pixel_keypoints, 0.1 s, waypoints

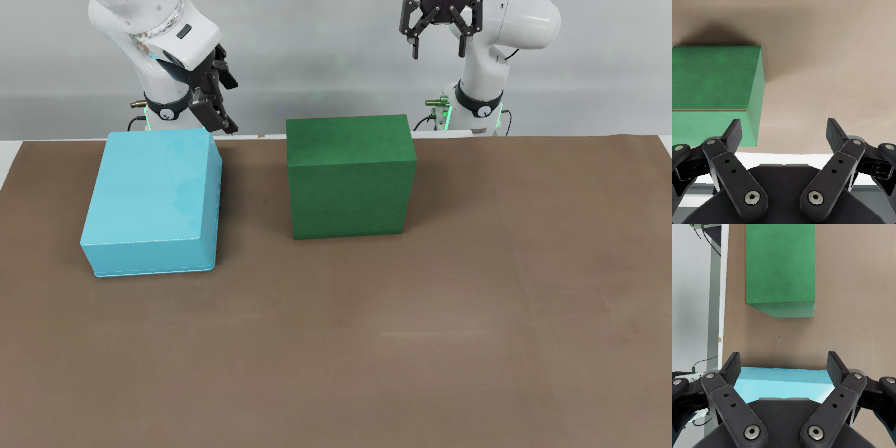R -167 -187 811, 31 39 87, 8 90 -43, 88. L 195 -316 950, 2 88 48, 100 -6 7, 87. Camera 889, 2 -59 -81

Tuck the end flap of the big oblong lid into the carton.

done
